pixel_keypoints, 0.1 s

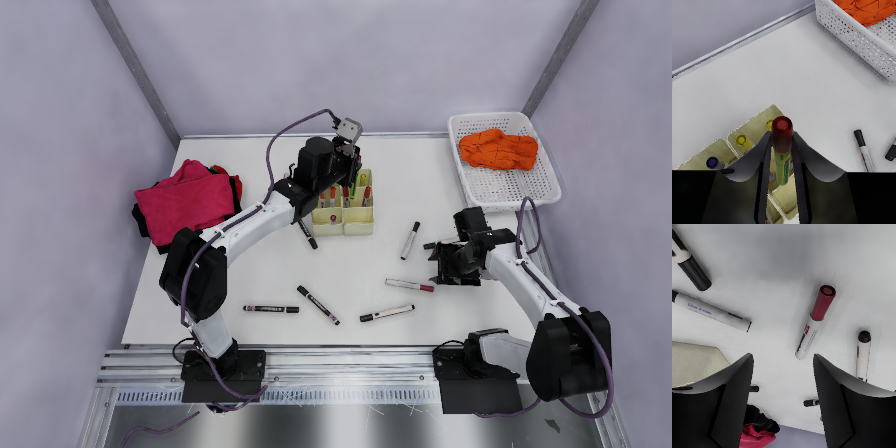R 254 116 952, -8 32 94, -5 94 -33, 47. L 50 -152 917, 58 -52 62, 80 48 -35, 16. Camera 970, -2 -51 -86

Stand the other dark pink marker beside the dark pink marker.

R616566538598571532596611516 L491432482525396474518390469
